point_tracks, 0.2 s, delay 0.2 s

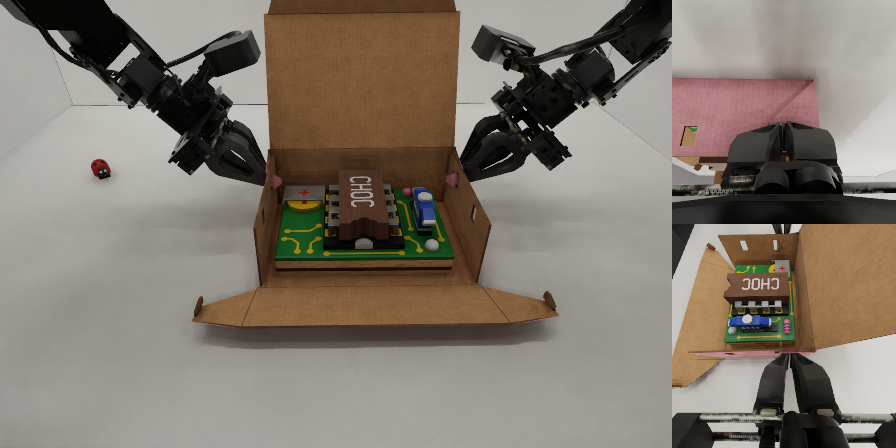R 164 -65 506, -65 59 48, 3 -60 80, 0. L -96 -62 507, 67 58 47, -4 -60 80, 0. Camera 320, -1 -80 -60
0: (556.2, 99.7, 0.449)
1: (470.1, 175.2, 0.498)
2: (466.5, 167.1, 0.514)
10: (176.3, 104.7, 0.450)
11: (259.5, 170.1, 0.515)
12: (257.7, 178.3, 0.499)

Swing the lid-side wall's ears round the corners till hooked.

0: (558.9, 98.4, 0.446)
1: (471.9, 174.7, 0.493)
2: (467.8, 166.5, 0.509)
10: (170.6, 105.3, 0.446)
11: (255.9, 171.6, 0.508)
12: (253.4, 180.0, 0.492)
